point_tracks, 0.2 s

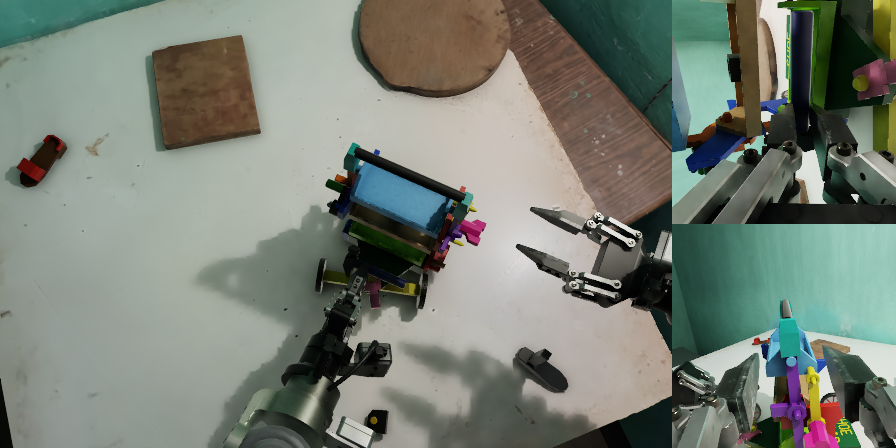R 225 8 708, -90 -41 14, 43 -85 29, 48. L 38 64 846, 37 -69 63, -16 62 77, 13. Camera 922, 0 -33 -94
0: (634.2, 275.2, 0.691)
1: (522.3, 256.7, 0.698)
2: (542.5, 206.1, 0.718)
10: (330.5, 341.2, 0.771)
11: (361.3, 277.2, 0.858)
12: (365.9, 263.8, 0.833)

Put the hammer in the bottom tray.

0: (634.3, 275.3, 0.691)
1: (522.4, 256.9, 0.698)
2: (542.6, 206.2, 0.718)
10: (333.1, 341.6, 0.775)
11: (364.7, 274.8, 0.857)
12: (367.4, 266.8, 0.841)
